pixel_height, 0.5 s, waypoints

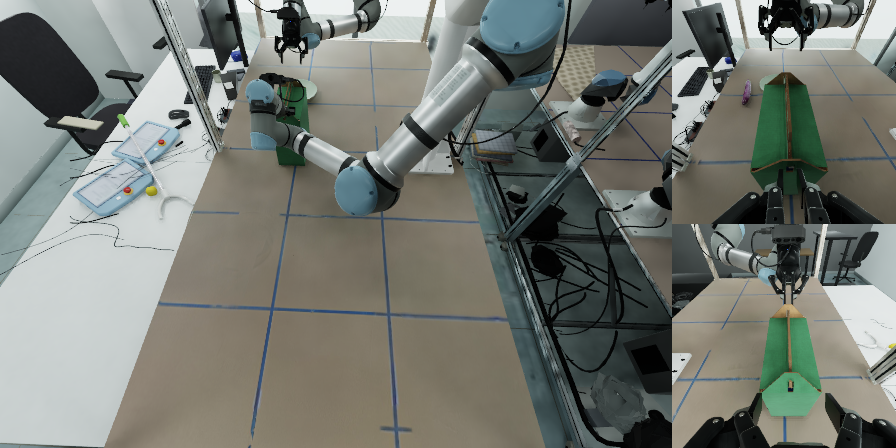R -189 657 1299, -4 71 -71, -100 0 6, 79. L -205 701 998, 4 71 70, 100 0 -6, 20. Camera 996, 1 83 57, 100 -1 0

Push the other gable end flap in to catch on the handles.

R291063339500500500499 L283112295500500500501
